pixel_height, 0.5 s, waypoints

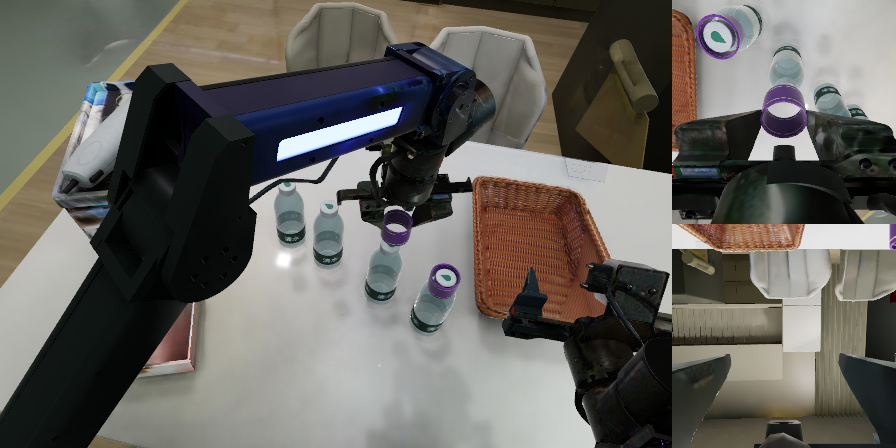R 288 424 236, 16 25 95, -99 -1 17, 84. L 102 467 354, 2 99 13, -100 3 -9, 43. Camera 693, 2 80 60, 100 -3 0

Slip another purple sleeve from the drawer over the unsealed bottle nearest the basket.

R569284269 L396229211500499504487
